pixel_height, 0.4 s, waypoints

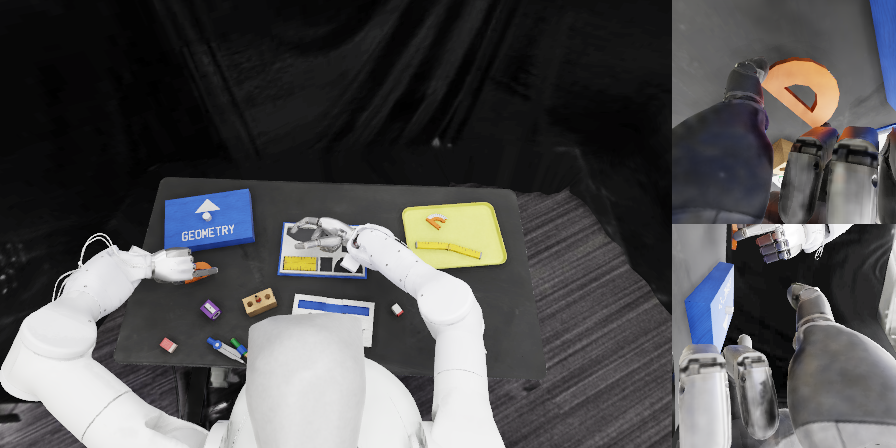R -106 1031 438, -93 11 -35, 24 -52 -82, 62, tips -53 -62 202, -51 -134 201, -22 -77 99, -3 -78 93, 16 -85 82. L -404 1089 368, 7 94 33, 92 -18 33, 80, tips -59 50 200, -63 145 198, -28 75 100, -8 77 94, 9 86 86. Camera 1154, 0 90 43, 100 0 0

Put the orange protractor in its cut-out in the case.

R290250143483492527503t500499500m500500500 L212268087501484465493t500500500r500500500l500500500
